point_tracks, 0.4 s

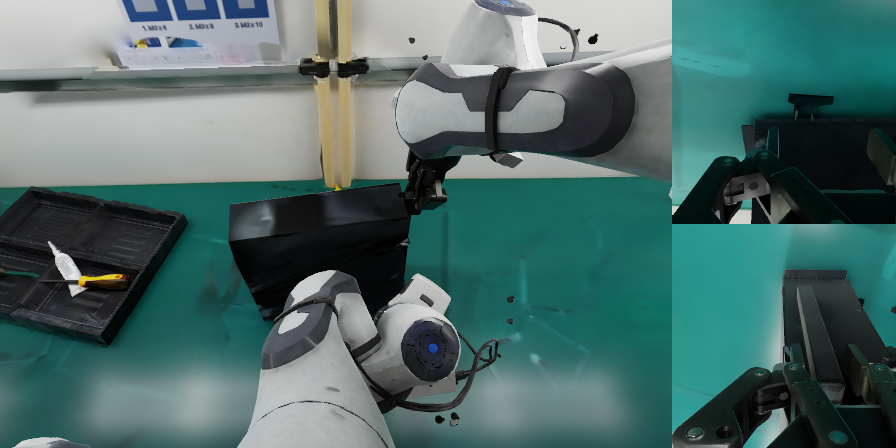R 137 -42 725, -15 58 80, 12 81 -57, 35. L 89 187 786, -4 15 99, -99 12 -5, 67. Camera 795, -3 -66 -75
0: (436.4, 151.7, 0.629)
1: (409.8, 188.8, 0.741)
2: (416.8, 213.0, 0.709)
10: (393.2, 327.5, 0.668)
11: (360.2, 324.1, 0.784)
12: (404.4, 317.9, 0.789)

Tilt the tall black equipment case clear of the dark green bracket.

0: (435.4, 154.5, 0.628)
1: (408.4, 190.2, 0.740)
2: (415.1, 215.0, 0.709)
10: (393.3, 327.6, 0.668)
11: (360.0, 323.8, 0.784)
12: (404.4, 318.1, 0.789)
